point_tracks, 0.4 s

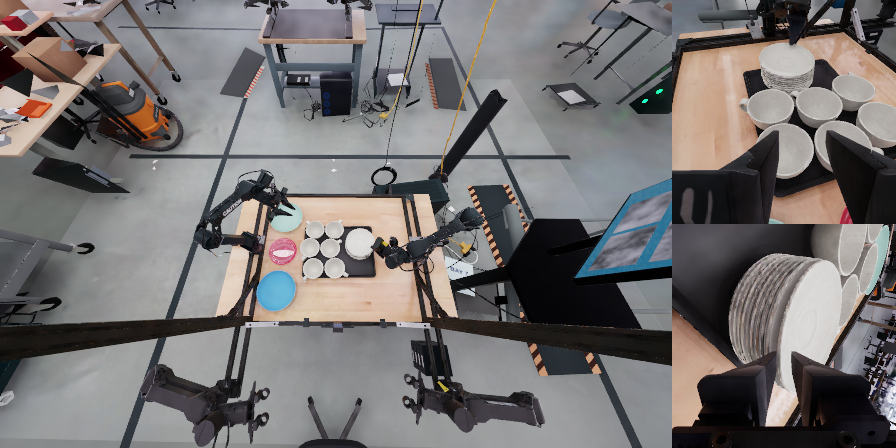R 195 127 989, -64 -13 75, -57 -57 -59, 13. L -217 -60 920, 84 44 31, -30 86 -41, 32. Camera 1055, 0 -41 -91
0: (393.0, 253.8, 0.899)
1: (374.5, 249.7, 0.999)
2: (371.6, 246.6, 0.980)
10: (268.3, 199.8, 0.882)
11: (289.5, 216.1, 0.910)
12: (293.7, 207.3, 0.930)

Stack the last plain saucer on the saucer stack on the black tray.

0: (389.7, 249.0, 0.873)
1: (376.1, 249.7, 0.987)
2: (370.8, 245.6, 0.973)
10: (268.3, 199.8, 0.882)
11: (289.5, 216.2, 0.909)
12: (293.7, 207.3, 0.931)
